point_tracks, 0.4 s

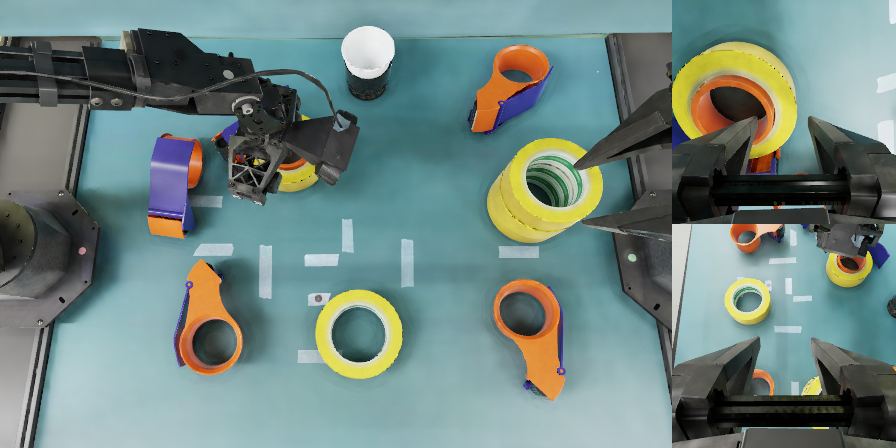R 212 -27 370, -68 20 70, 1 -96 28, 44. L -89 -82 669, 4 27 96, -30 92 -25, 44. Camera 679, -4 -28 -96
0: (812.6, 141.6, 0.285)
1: (607.4, 229.0, 0.361)
2: (595.2, 153.9, 0.379)
10: (257.9, 128.0, 0.553)
11: (267.1, 187.3, 0.661)
12: (281.8, 147.6, 0.677)

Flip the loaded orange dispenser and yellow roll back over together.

0: (812.4, 141.7, 0.285)
1: (607.4, 229.4, 0.361)
2: (595.1, 153.6, 0.379)
10: (260.2, 128.8, 0.560)
11: (268.7, 189.1, 0.666)
12: (285.0, 146.5, 0.684)
